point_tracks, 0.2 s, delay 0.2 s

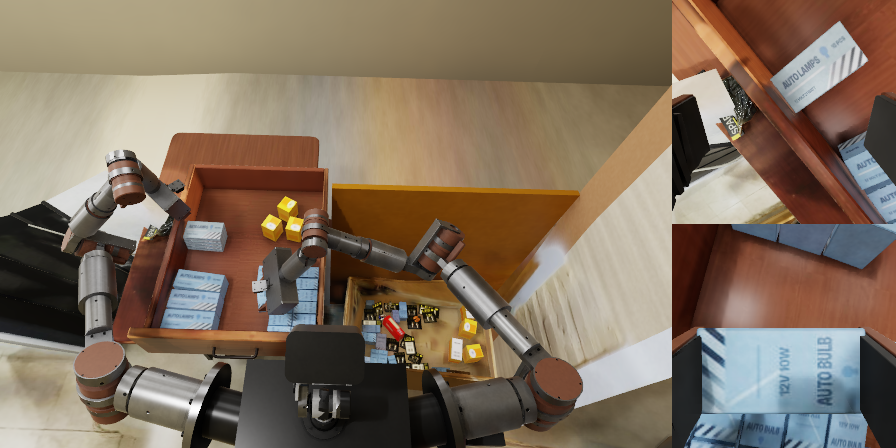R -190 190 1070, -51 48 71, -18 -87 46, 58. L -431 -51 1090, 0 27 96, 74 65 -18, 72. Camera 1121, 2 -54 -84
0: (282.7, 278.4, 0.985)
1: (265.1, 310.4, 1.052)
2: (262.3, 282.3, 1.088)
10: (156.0, 189.1, 0.974)
11: (186.7, 215.9, 1.081)
12: (163.6, 194.1, 1.098)

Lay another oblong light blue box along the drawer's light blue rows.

0: (274.3, 284.7, 1.023)
1: (259.0, 314.2, 1.094)
2: (262.3, 288.0, 1.135)
10: (156.0, 189.1, 0.974)
11: (186.5, 215.8, 1.081)
12: (163.7, 194.1, 1.098)
